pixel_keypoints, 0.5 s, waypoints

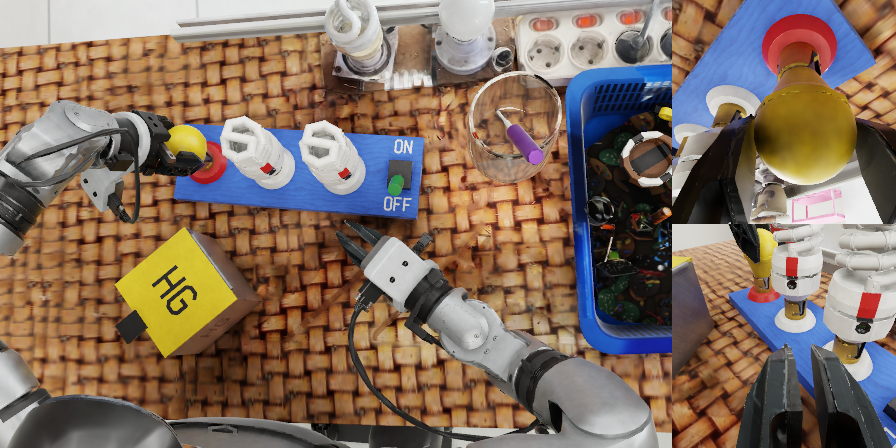R 14 10 775, -71 -57 41, 63 -78 1, 9. L -181 -92 834, 45 -4 89, -61 -75 27, 52. Camera 853, -18 -15 -97

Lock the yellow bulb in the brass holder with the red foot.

R595613500505527500520500500 L277372496336355495363412500
